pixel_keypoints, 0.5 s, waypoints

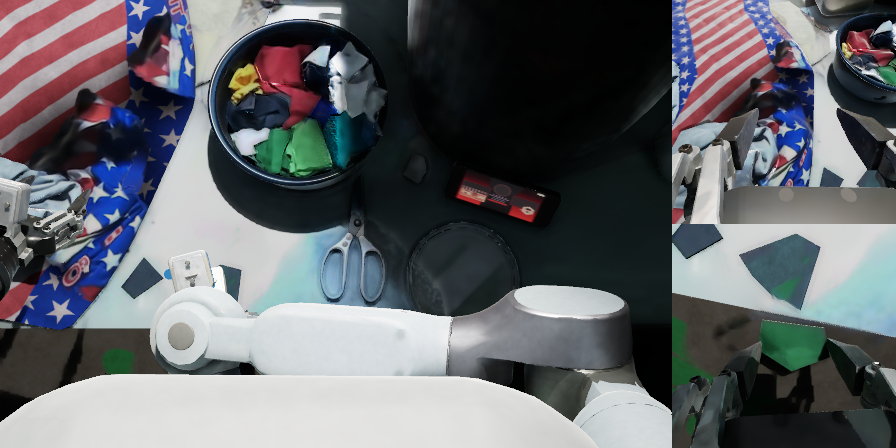R -147 151 1118, -4 15 99, 97 -25 7, 63. L -340 -46 1027, 20 -55 81, 97 23 -8, 72. Camera 1174, 0 -29 -96

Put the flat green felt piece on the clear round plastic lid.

R536601519514616519544604516 L287319571356309573316301580
